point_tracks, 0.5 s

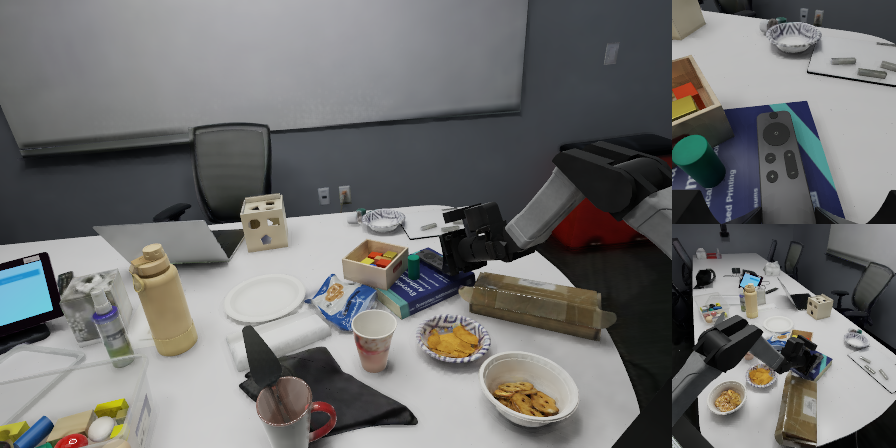R 298 113 1028, -26 12 96, 93 -23 28, 44. Camera 620, -10 -91 -41
0: (481.7, 267.6, 0.913)
1: (442.4, 271.9, 1.019)
2: (463.8, 265.2, 1.037)

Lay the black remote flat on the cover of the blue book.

0: (478.5, 271.0, 0.926)
1: (446.7, 271.8, 1.038)
2: (453.3, 269.7, 1.043)
